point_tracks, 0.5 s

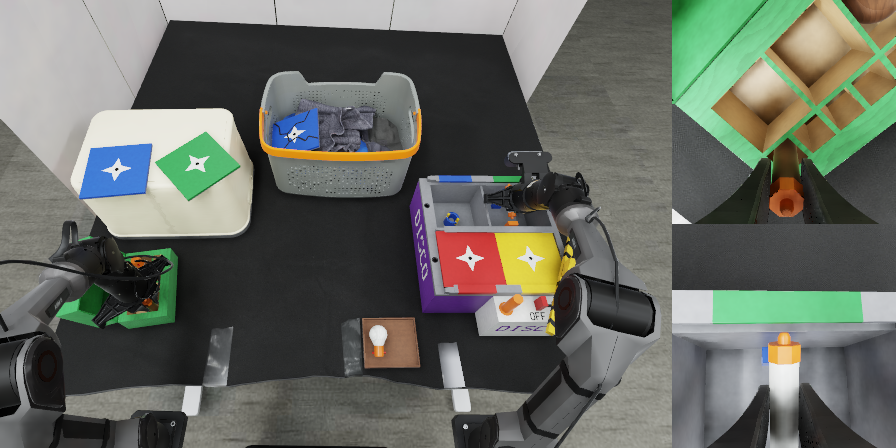R 399 -56 885, 7 -1 100, 100 -2 -7, 15. L -384 160 794, -3 50 86, 59 -69 42, 15. Camera 857, 2 -50 -87
0: (534.9, 196.1, 0.766)
1: (503.6, 199.6, 0.886)
2: (519.2, 199.3, 0.884)
10: (121.6, 280.0, 0.691)
11: (154.5, 295.8, 0.802)
12: (140.8, 309.1, 0.787)

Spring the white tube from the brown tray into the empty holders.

0: (534.0, 204.6, 0.769)
1: (506.1, 207.6, 0.890)
2: (515.1, 207.4, 0.889)
10: (121.7, 280.4, 0.693)
11: (158.4, 292.5, 0.808)
12: (137.8, 312.6, 0.786)
